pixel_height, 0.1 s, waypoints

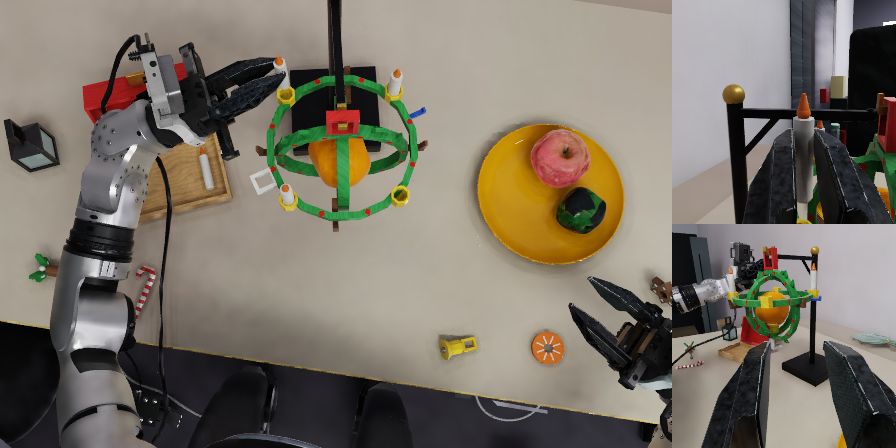R 245 617 76, -76 -26 60, 62 1 79, 30. L -60 550 282, 89 -36 27, 29 1 -96, 10. Camera 828, 0 97 24, 100 0 0

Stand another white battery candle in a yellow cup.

R588299212500500500500 L274078267501499503490
